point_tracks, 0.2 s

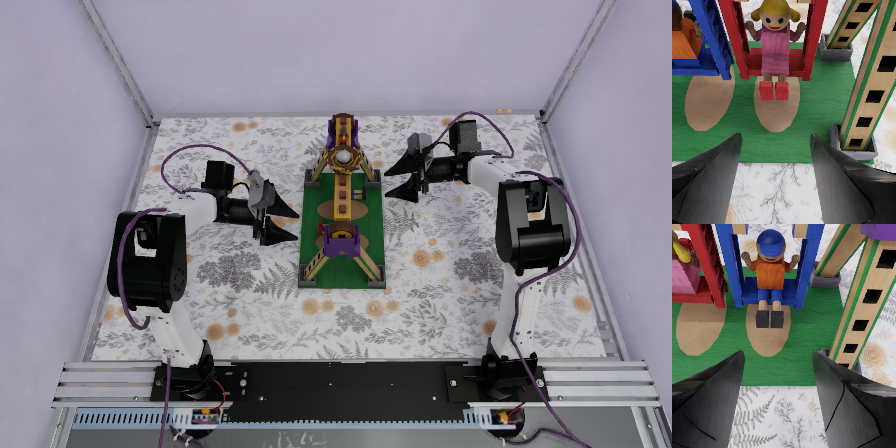R 126 -97 1020, -98 8 19, 1 -90 43, 53. L -97 2 986, 98 9 17, 0 86 -50, 55. Camera 944, -1 -51 -86
0: (441.1, 178.1, 0.998)
1: (389.8, 196.4, 1.005)
2: (388.6, 169.9, 1.036)
10: (240.4, 220.0, 0.966)
11: (293.0, 239.5, 0.967)
12: (294.6, 211.1, 1.005)

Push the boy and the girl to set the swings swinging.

0: (436.6, 184.2, 1.014)
1: (386.4, 202.9, 1.017)
2: (384.8, 177.4, 1.054)
10: (240.4, 219.9, 0.966)
11: (293.0, 239.3, 0.967)
12: (294.5, 211.1, 1.005)
